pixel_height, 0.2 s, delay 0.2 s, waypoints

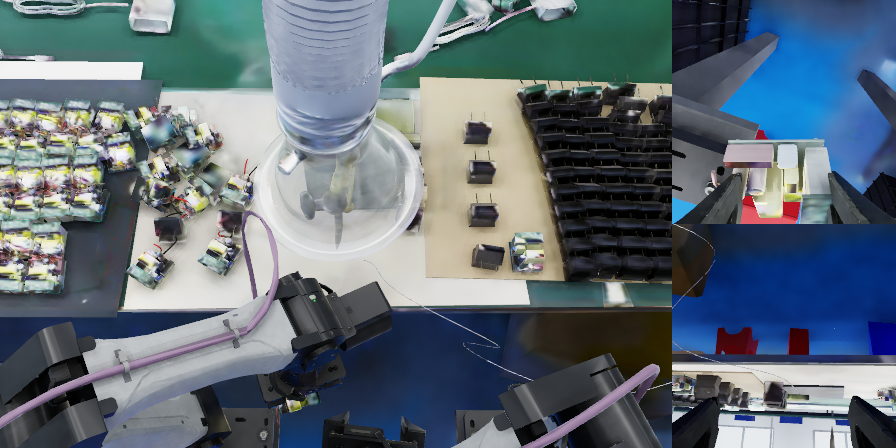R 50 832 97, 11 77 63, -99 5 11, 68. L -54 837 150, -10 99 -7, 94 11 33, 42. Camera 909, 0 91 41, 100 0 0

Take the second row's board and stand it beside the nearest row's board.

R355426084509488504501 L351381065505540489489
